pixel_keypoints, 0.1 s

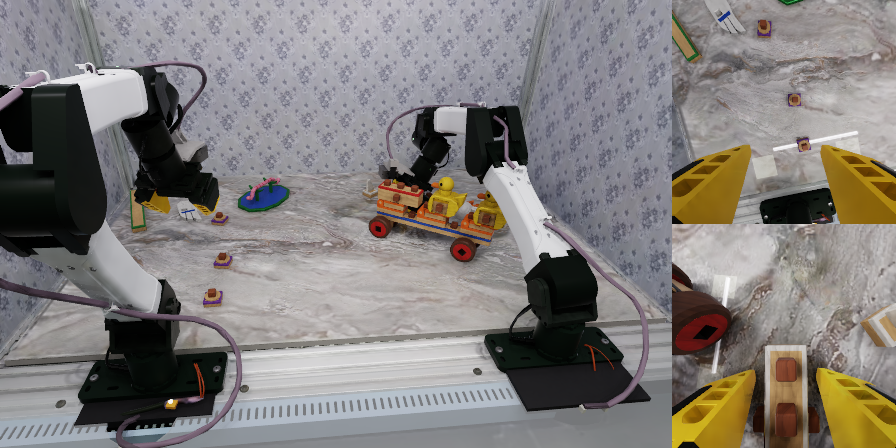R 167 -50 1074, -48 80 35, -18 -48 86, 61. L -268 -30 739, 5 62 78, 99 6 -11, 70. Camera 510, 0 -87 -50

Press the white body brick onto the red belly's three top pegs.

R589411498569481496558458502 L325400500374477500328473500
